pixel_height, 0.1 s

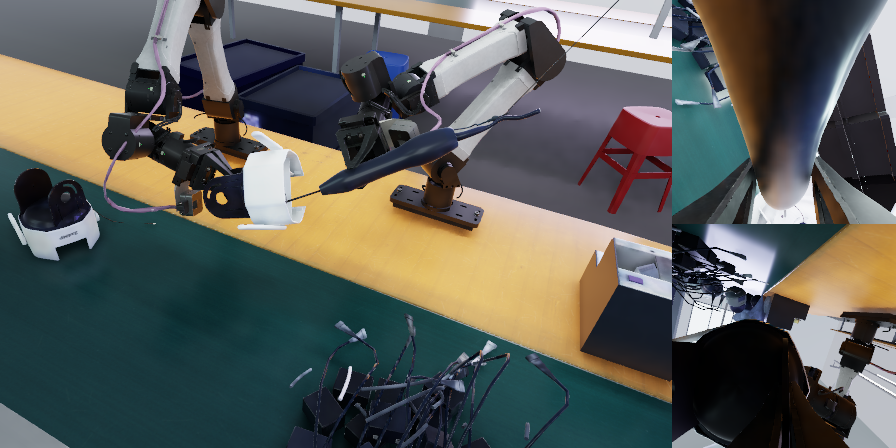R -146 429 697, 91 32 -28, 18 30 94, 3. L 58 363 647, -21 23 -95, -43 -89 -12, 35. Camera 580, 4 58 81, 100 -7 0

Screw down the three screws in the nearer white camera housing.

R238183155498498499497 L349171217503508504465
